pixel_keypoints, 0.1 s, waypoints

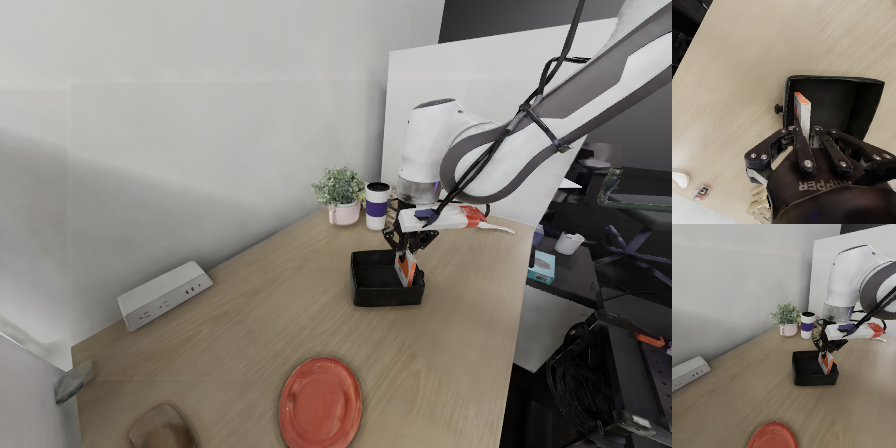R 178 84 557, 3 85 53, -100 6 -3, 14. Camera 463, -4 -85 -53

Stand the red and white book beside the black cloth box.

R577475472574538475566540475
